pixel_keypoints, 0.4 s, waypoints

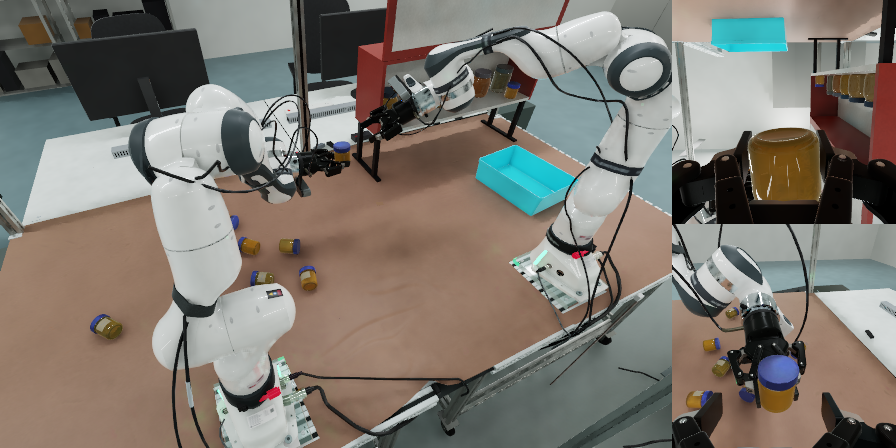R 92 -289 1127, -87 47 16, -23 -67 70, 88. L 25 -216 1176, 88 -18 44, -45 -62 64, 53. Camera 950, 1 -73 -69

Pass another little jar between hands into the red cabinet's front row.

R563341501534383502525358502 L476411499505402489510410511
